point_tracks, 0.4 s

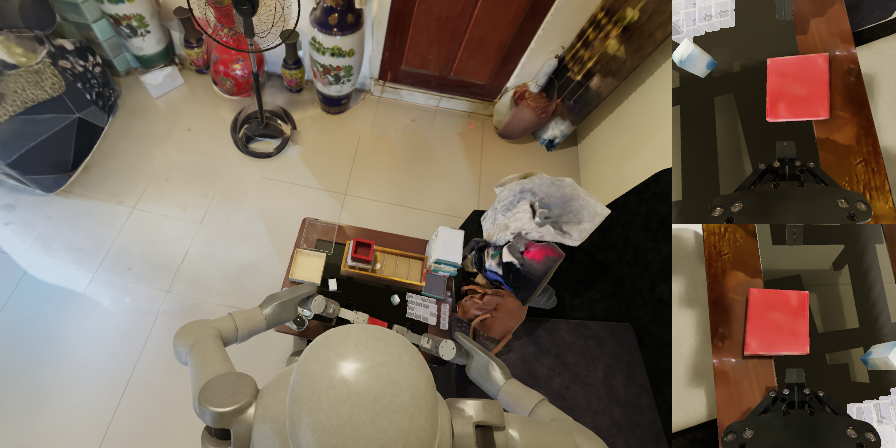R 215 387 1241, -56 1 83, 32 -92 23, 0. L 78 342 1258, 63 38 68, -32 92 -22, 0. Camera 1350, 1 -42 -91
0: (421.3, 340.7, 1.142)
1: (395.0, 334.5, 1.239)
2: (396.6, 329.0, 1.244)
10: (336.9, 310.8, 1.177)
11: (356.7, 320.5, 1.256)
12: (358.3, 315.1, 1.260)

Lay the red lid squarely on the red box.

0: (421.5, 343.4, 1.142)
1: (395.4, 337.2, 1.240)
2: (397.1, 331.5, 1.245)
10: (337.7, 312.9, 1.178)
11: (357.1, 322.9, 1.257)
12: (358.9, 317.5, 1.262)
